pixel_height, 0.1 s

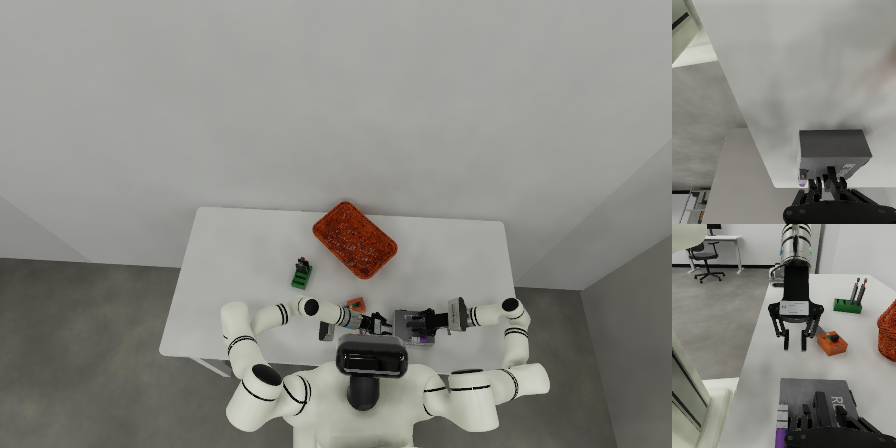R 256 1331 350, -77 64 6, 7 0 100, 35. L 152 1306 325, 79 60 -6, 8 0 100, 20. Camera 1405, -1 87 48, 100 1 0

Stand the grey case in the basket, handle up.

R417324074499500501468 L387330099500500500501
